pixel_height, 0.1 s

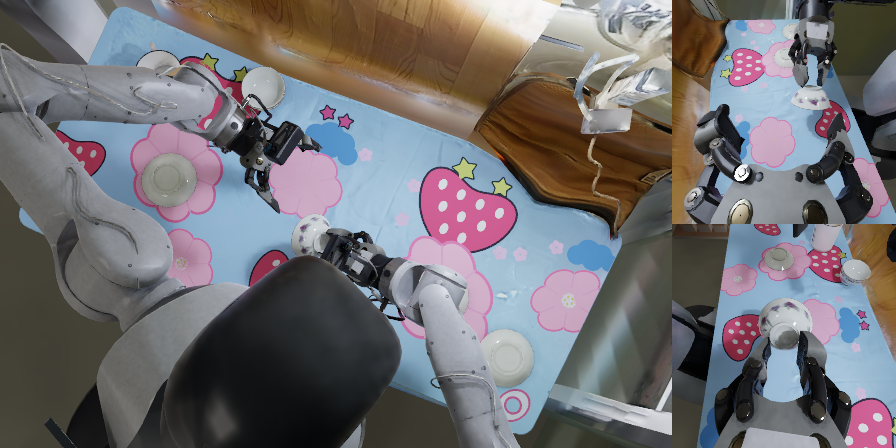R -16 1328 167, -75 50 43, 45 -9 89, 37. L -63 1268 273, 75 44 -49, -53 -4 -85, 120. Camera 1470, 0 99 15, 100 0 0

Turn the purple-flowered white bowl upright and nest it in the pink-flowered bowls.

R337244158507504516463 L307194203490504486501
